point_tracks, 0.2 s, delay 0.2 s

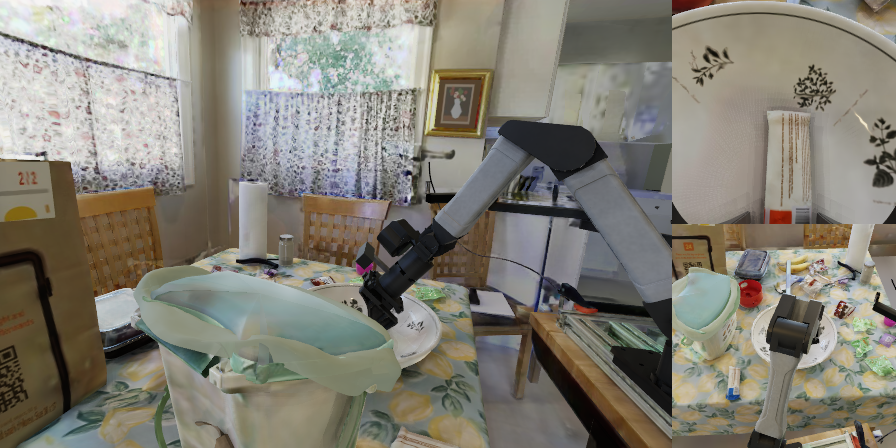R 84 229 721, -67 70 26, 16 -21 97, 56. Camera 405, 5 -97 -22
0: (413.6, 292.8, 0.690)
1: (373.0, 337.0, 0.684)
2: (374.5, 319.3, 0.758)

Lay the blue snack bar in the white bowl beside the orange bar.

0: (415.1, 276.0, 0.683)
1: (373.7, 320.0, 0.678)
2: (375.1, 303.7, 0.751)
